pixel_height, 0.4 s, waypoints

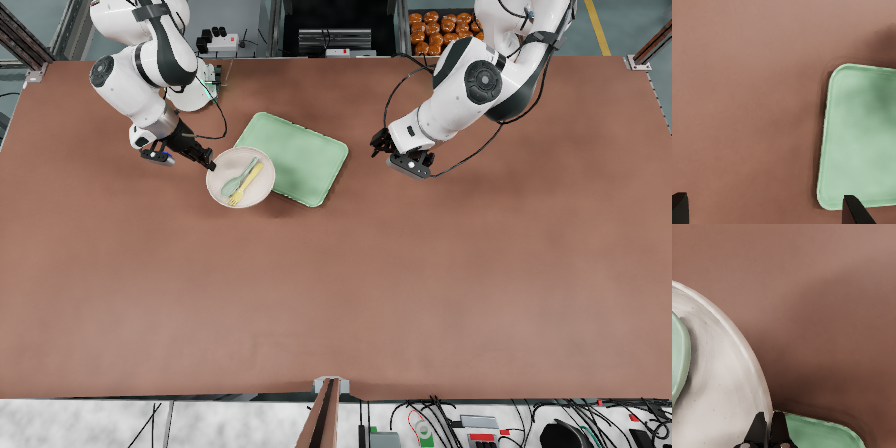R -382 871 488, 30 95 -11, -89 31 33, 5. L 124 769 437, -30 95 12, -89 -33 33, 89. Camera 1042, -2 94 33, 100 2 0

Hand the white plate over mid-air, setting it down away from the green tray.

R148168155500499500495 L389162274
